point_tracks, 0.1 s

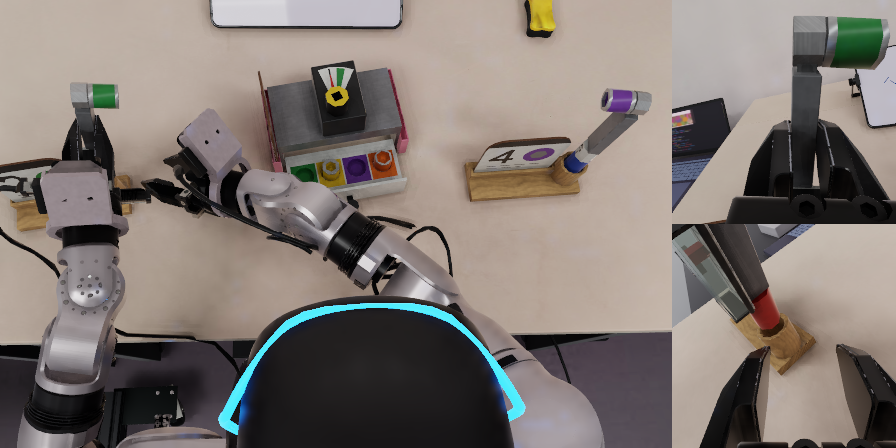R -215 -62 641, -90 -23 37, 42 -67 61, 38. L -253 -98 531, -16 -95 26, 94 -7 32, 14. Camera 671, 0 -30 -95
0: (242.0, 194.3, 0.596)
1: (145.3, 188.3, 0.623)
2: (174.8, 159.4, 0.658)
10: (91.5, 241.4, 0.500)
11: (105.5, 127.6, 0.536)
12: (68.8, 127.9, 0.525)

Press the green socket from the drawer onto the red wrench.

0: (239.5, 193.7, 0.592)
1: (141.2, 188.6, 0.617)
2: (170.9, 158.5, 0.653)
10: (83.8, 239.9, 0.496)
11: (87.4, 125.1, 0.529)
12: (65.4, 125.5, 0.522)
